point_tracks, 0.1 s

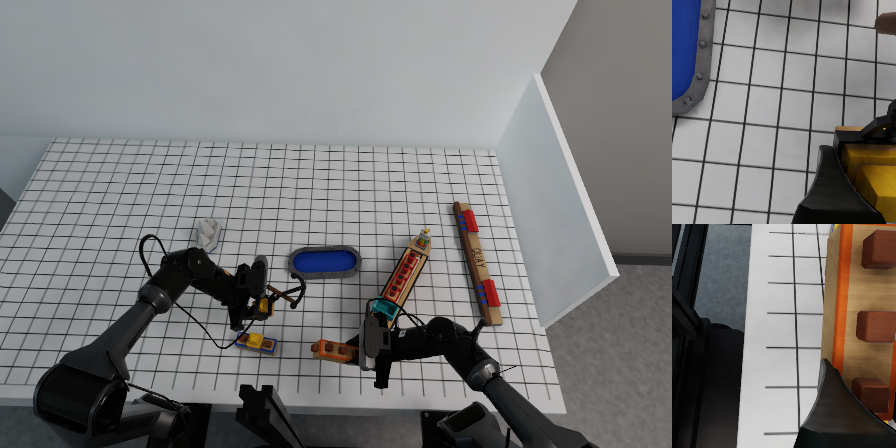R 36 271 836, -72 35 60, 4 -84 55, 31. L -161 185 887, 51 49 71, 4 81 -59, 38. Camera 988, 2 -54 -84
0: (400.5, 344.2, 0.764)
1: (353.2, 367.0, 0.822)
2: (353.6, 342.1, 0.850)
10: (224.4, 286.9, 0.802)
11: (261.8, 320.2, 0.870)
12: (263.6, 295.9, 0.904)

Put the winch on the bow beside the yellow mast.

0: (400.5, 344.0, 0.763)
1: (352.8, 363.4, 0.824)
2: (353.2, 344.8, 0.844)
10: (224.9, 298.1, 0.779)
11: (268.6, 327.8, 0.843)
12: (270.6, 307.7, 0.869)
